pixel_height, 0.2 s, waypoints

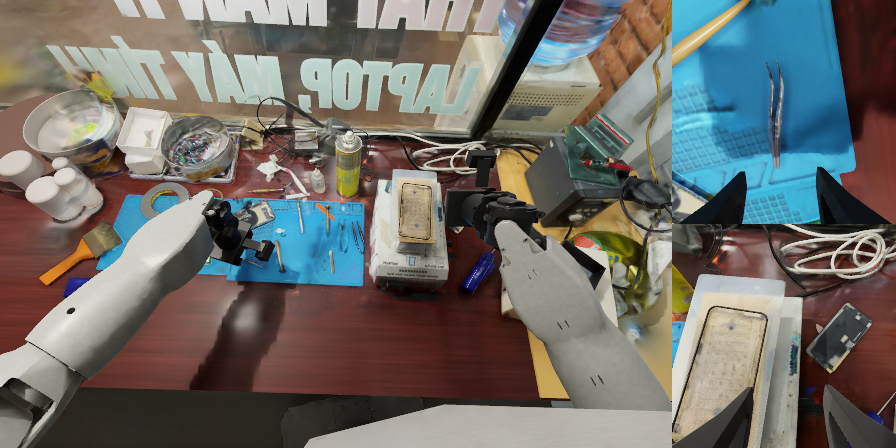R 251 579 363, 0 74 67, 100 0 -1, 43. L -241 771 324, 3 100 -1, -31 0 -95, 43. Base. Head -12 62. Camera 818, 0 88 47, 100 0 0

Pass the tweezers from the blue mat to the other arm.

R459201239500500500499 L241255042501501501501 B500500500
